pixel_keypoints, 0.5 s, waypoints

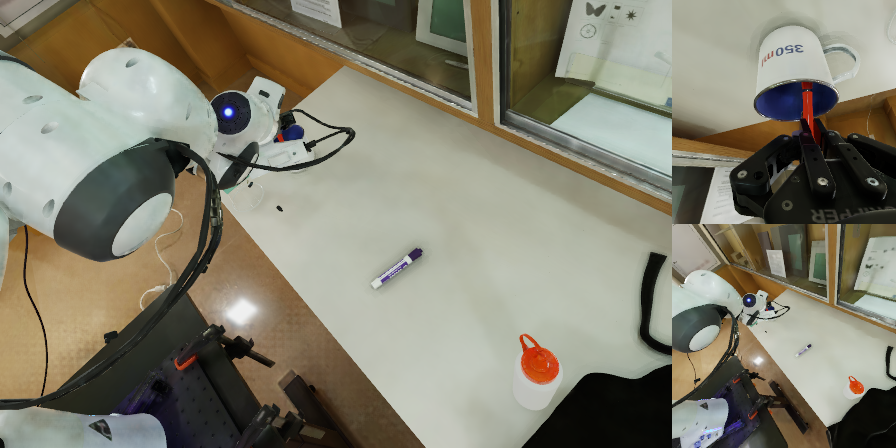R -150 -233 970, 7 -15 99, -93 34 12, 11. Camera 700, -33 -53 -78

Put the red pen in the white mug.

R429357506446358504439363504
